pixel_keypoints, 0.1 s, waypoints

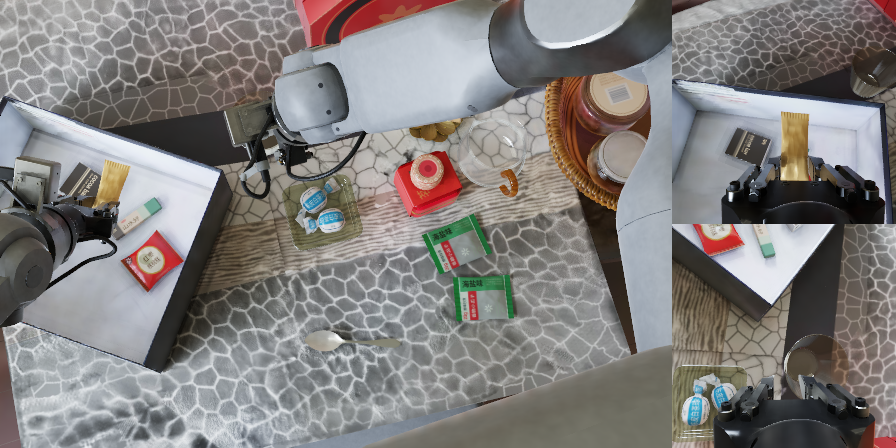R -85 -110 1156, -23 9 97, -30 -95 1, 27. L -300 -27 1087, 9 -22 97, 98 19 -5, 28. Camera 1200, 0 -25 -97

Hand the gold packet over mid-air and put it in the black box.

R454356500444403500434359500 L217519499260486500238485498
